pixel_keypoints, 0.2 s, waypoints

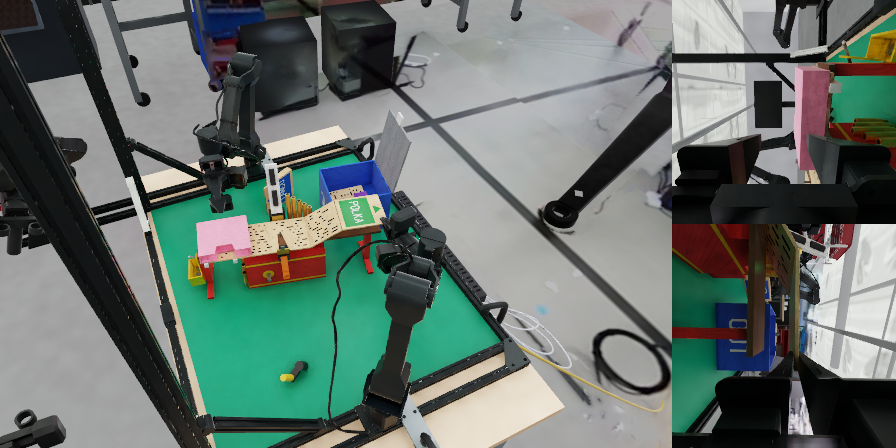R 122 -7 1213, -52 -61 60, -1 -70 -72, 4. L -307 -55 1252, 25 71 -66, 0 68 73, 45. Camera 1052, 0 -70 -71

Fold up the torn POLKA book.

R569532479540489478539482482 L380425500386484502381453498
